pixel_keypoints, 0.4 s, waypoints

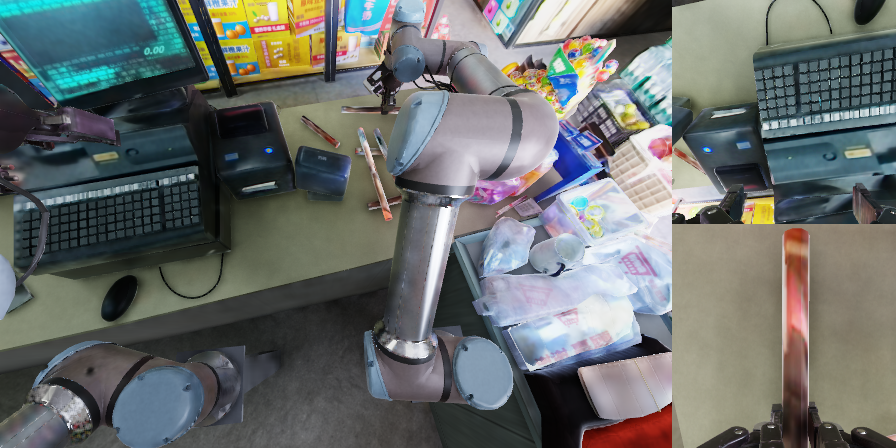R 167 -400 951, -5 38 92, 3 92 -38, 22. L -369 -123 403, -6 -10 99, -100 6 -6, 87. Camera 761, 4 -39 -92

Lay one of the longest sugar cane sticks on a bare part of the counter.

R556283510547325504548331513
